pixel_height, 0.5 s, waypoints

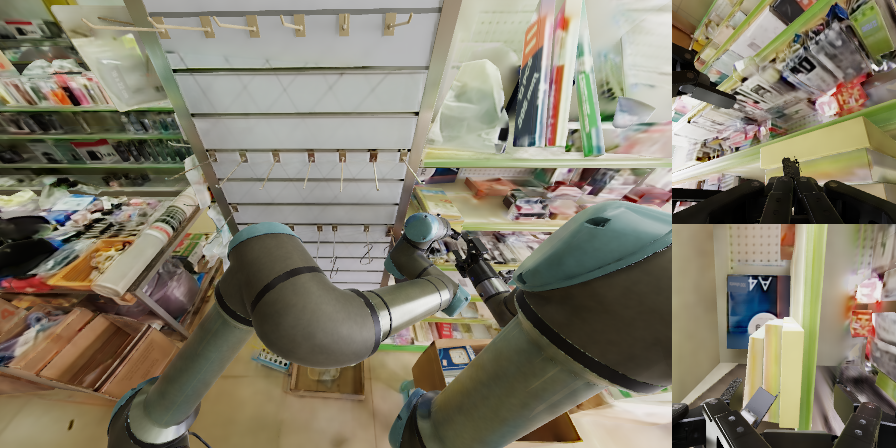R 432 573 535, -10 0 99, -1 100 0, 81. L 395 544 583, 61 55 58, -69 0 73, 0. Camera 594, -1 67 75, 100 1 0

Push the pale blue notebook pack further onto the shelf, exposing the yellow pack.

R454239020500501499488 L442225047500500500501
